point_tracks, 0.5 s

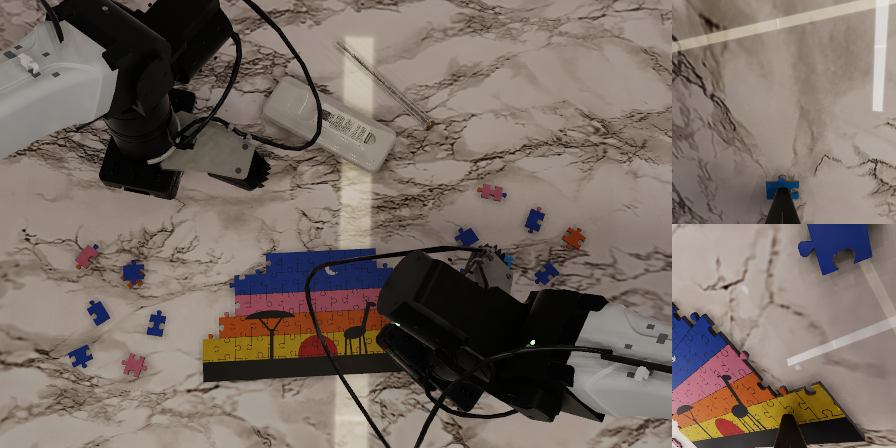R 62 114 852, -38 11 92, 71 67 21, 0. L -172 -52 904, -2 32 95, -20 92 -32, 0. Camera 859, 2 -32 -95
0: (468.0, 347.3, 0.742)
1: (395.1, 338.2, 0.850)
2: (409.9, 352.0, 0.854)
10: (141.5, 119.8, 0.791)
11: (160.4, 181.1, 0.901)
12: (165.7, 162.9, 0.908)

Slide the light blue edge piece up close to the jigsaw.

0: (470.8, 349.1, 0.745)
1: (400.7, 342.1, 0.854)
2: (415.6, 355.8, 0.858)
10: (176.0, 152.7, 0.787)
11: (189.1, 211.3, 0.896)
12: (194.3, 192.8, 0.903)
